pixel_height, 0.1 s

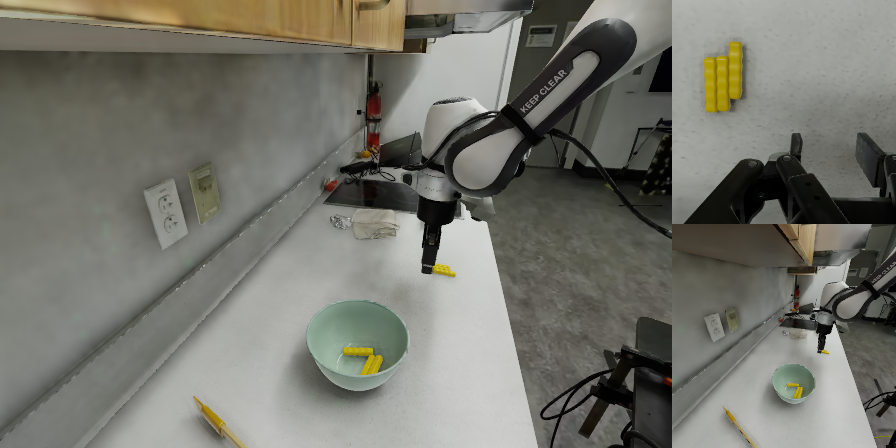R 199 411 610, 0 100 2, -29 1 -96, 41. Camera 484, 0 45 89, 100 1 0

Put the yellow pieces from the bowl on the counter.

R421268089505498498481
